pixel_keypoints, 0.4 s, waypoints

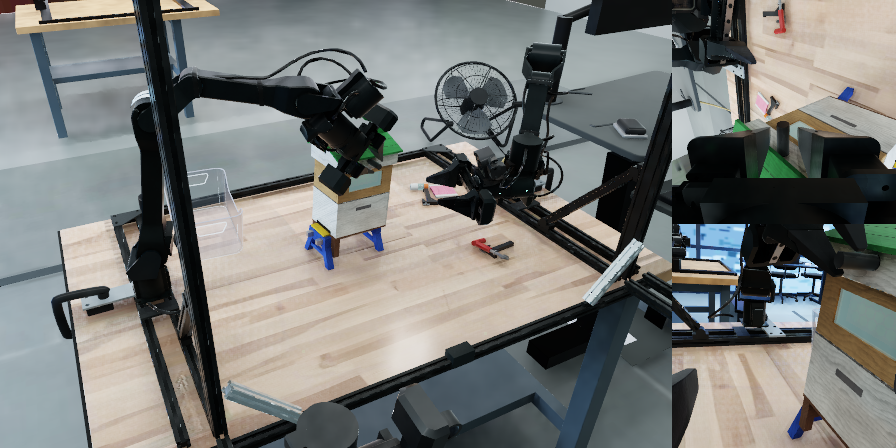R 205 -67 1129, -99 8 -11, -14 -59 80, 79. L 78 -120 1118, 51 32 80, -59 81 5, 25. Camera 731, 0 -85 -52

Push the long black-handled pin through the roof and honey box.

R656436511613482507592429497 L504370473525427477541396476
